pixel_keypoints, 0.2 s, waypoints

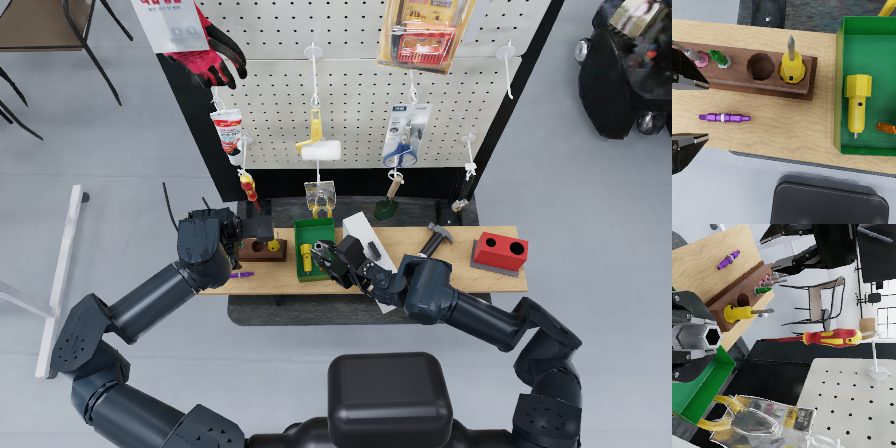R -40 63 1139, -70 -35 62, 64 -70 33, 20. L -246 81 1147, 4 41 91, 12 90 -41, 38. Camera 1322, -2 -44 -90

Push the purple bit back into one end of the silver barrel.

R520570500481543503486534497 L388526515401569514400540512
